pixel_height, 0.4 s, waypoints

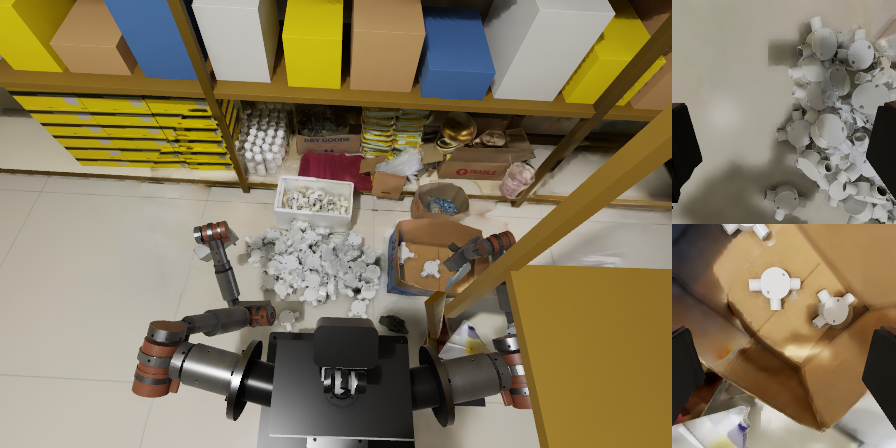R 489 1263 530, 2 96 28, 78 -20 60, 72. L -415 1268 562, -1 96 27, 78 -16 60, 72. Camera 1607, 2 88 47, 100 -2 0

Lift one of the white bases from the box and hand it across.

R451257321498495505500 L224248339
